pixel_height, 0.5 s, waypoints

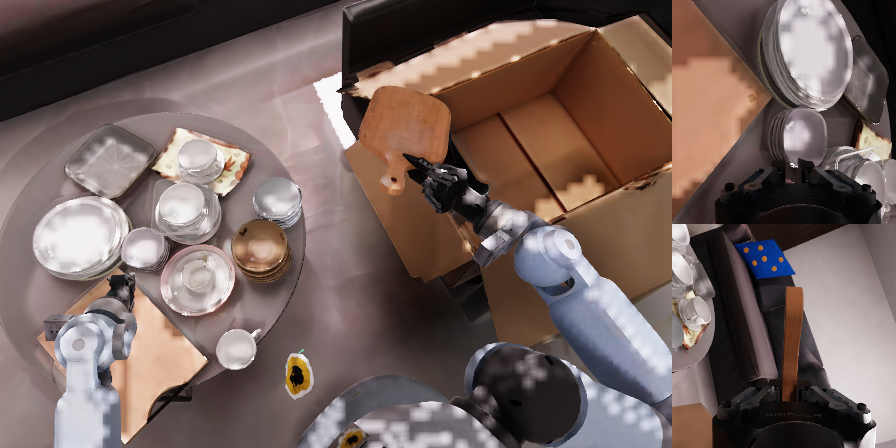R 130 742 446, -72 11 69, 18 -92 34, 15. L -450 982 291, -18 77 61, 4 -61 79, 15. Camera 1134, 0 92 39, 100 0 0

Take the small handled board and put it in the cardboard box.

R485130463463535534485 L137274106496499500499
